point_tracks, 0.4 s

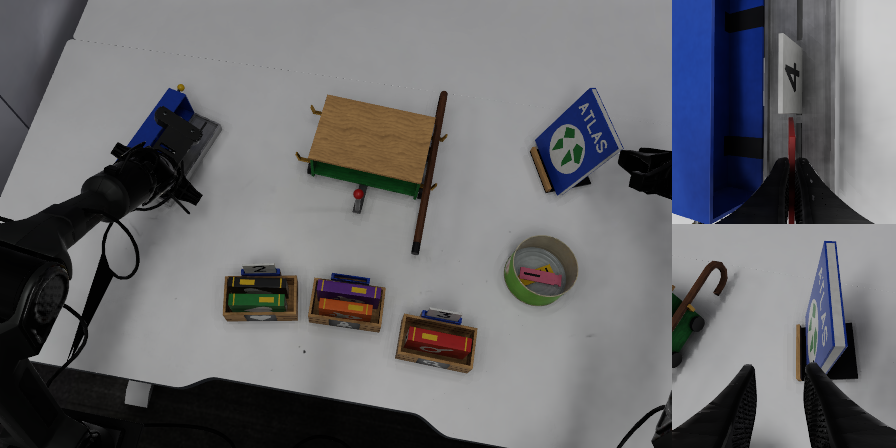R 410 -90 824, -36 -40 85, 93 -12 34, 23. L -281 -81 984, -18 -8 98, 83 53 19, 2. Camera 944, 0 -38 -92
0: (715.3, 188.3, 0.723)
1: (624.9, 159.1, 0.817)
2: (649.1, 156.4, 0.832)
10: (154.5, 174.1, 0.866)
11: (169.3, 178.0, 0.986)
12: (157.1, 170.6, 0.982)

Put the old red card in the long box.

0: (715.4, 188.3, 0.723)
1: (625.0, 159.1, 0.817)
2: (649.0, 156.4, 0.831)
10: (155.5, 175.4, 0.868)
11: (169.3, 179.3, 0.988)
12: (158.5, 172.7, 0.984)
